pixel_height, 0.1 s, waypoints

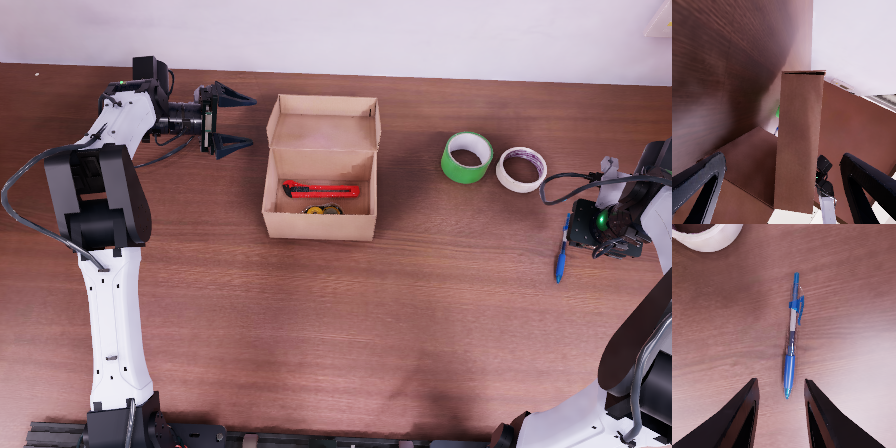R 399 710 332, 4 96 29, 96 4 -27, 33. L -169 717 574, 93 30 19, 20 -88 44, 79. Camera 802, 0 89 45, 100 0 0

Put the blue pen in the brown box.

R586238091499505497499 L248122086500500501501
